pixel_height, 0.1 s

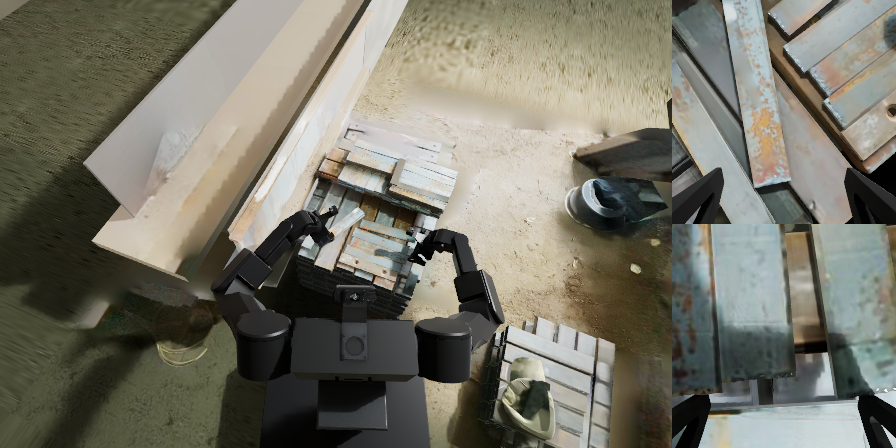R 320 1283 626, -40 89 20, 44 0 90, 95. L -28 1186 654, 44 86 26, 51 0 -86, 80. Camera 1288, 1 86 50, 100 -1 0

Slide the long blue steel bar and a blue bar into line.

R412249009501499503501 L326232102500500500501
